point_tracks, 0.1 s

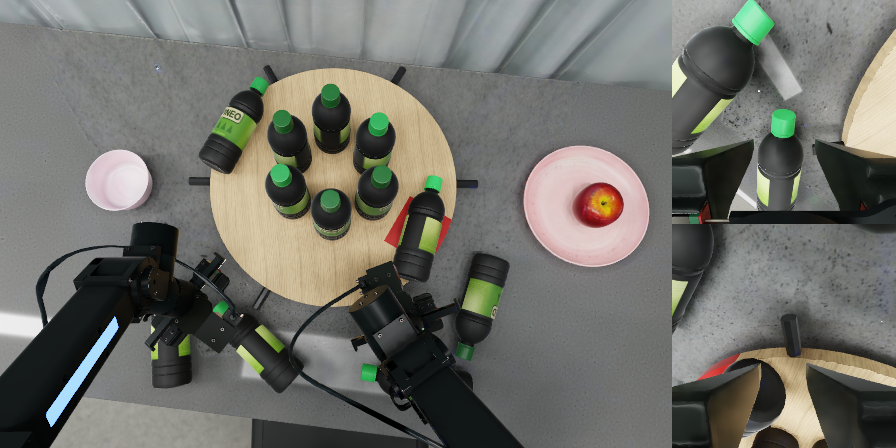R 115 143 740, 15 -15 98, -91 37 19, 33. L -219 140 750, 18 30 94, 62 -78 13, 58. Camera 853, -1 -18 -98
0: (404.6, 337.4, 0.622)
1: (419.1, 303.6, 0.734)
2: (389.6, 314.1, 0.745)
10: (169.9, 296.2, 0.637)
11: (222.5, 288.2, 0.755)
12: (192.5, 324.8, 0.745)

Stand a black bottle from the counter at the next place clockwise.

0: (440.9, 300.6, 0.581)
1: (450.4, 282.0, 0.699)
2: (401.7, 287.9, 0.702)
10: (174.1, 295.1, 0.647)
11: (227.6, 293.1, 0.762)
12: (194.9, 327.1, 0.751)
